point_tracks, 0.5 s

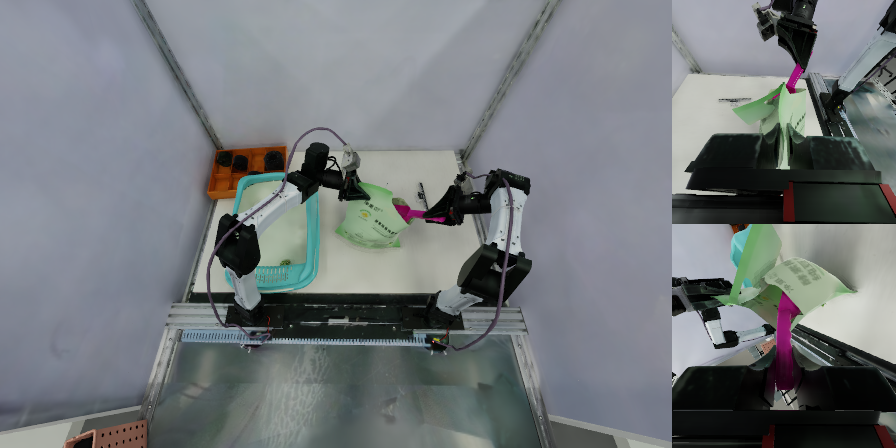R 286 -25 810, -75 2 66, 55 56 62, 20. L 98 -93 836, 98 19 5, -13 80 -59, 10. Camera 970, -3 -49 -87
0: (471.8, 214.4, 0.731)
1: (426.9, 212.1, 0.798)
2: (431.3, 219.8, 0.823)
10: (329.9, 187.0, 0.831)
11: (366.8, 198.1, 0.827)
12: (367.4, 191.1, 0.845)

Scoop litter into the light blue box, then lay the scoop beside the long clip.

0: (483.9, 232.9, 0.624)
1: (438.6, 220.0, 0.715)
2: (440.4, 225.5, 0.725)
10: (327.6, 188.3, 0.840)
11: (364.3, 197.7, 0.837)
12: (364.8, 193.0, 0.849)
